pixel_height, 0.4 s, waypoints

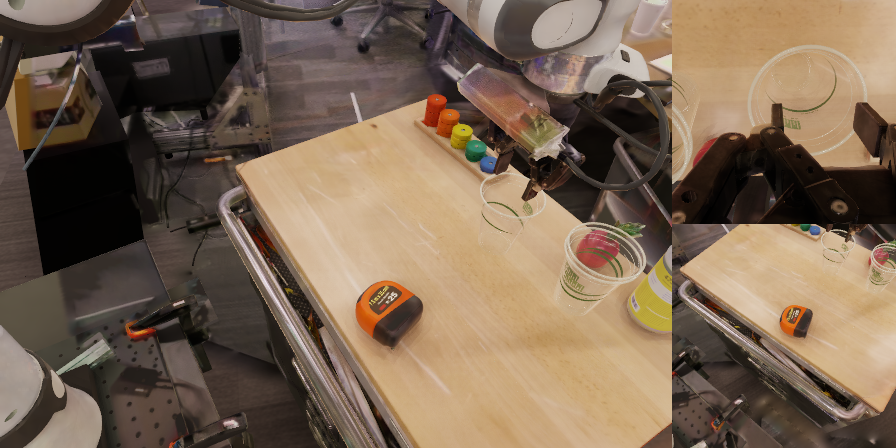R 254 462 501, -1 100 2, -48 -2 88, 55. Camera 595, 0 74 67, 100 0 0

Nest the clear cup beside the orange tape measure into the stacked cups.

R518181134498503499501
